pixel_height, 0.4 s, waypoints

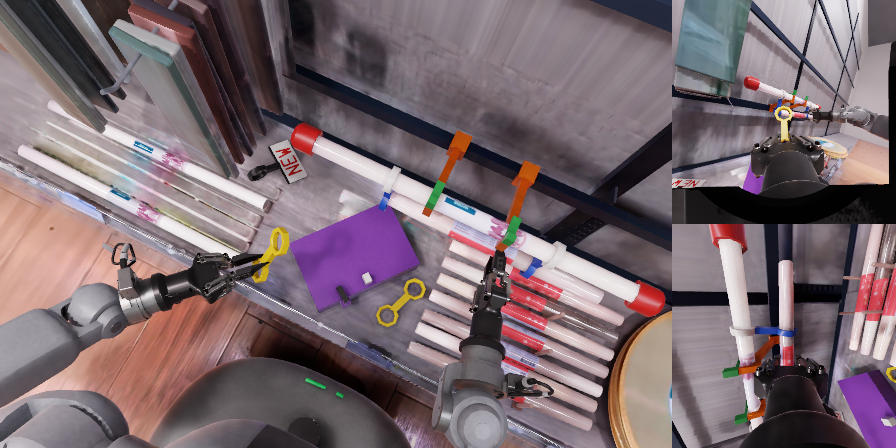R 280 960 244, 26 24 94, -11 97 -21, 30. L -132 988 236, 95 0 31, 30 -26 -92, 16. Camera 1291, 0 96 29, 100 0 0

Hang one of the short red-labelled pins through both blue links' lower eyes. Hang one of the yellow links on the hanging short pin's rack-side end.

R494251330500500501488 L262261302500500500484
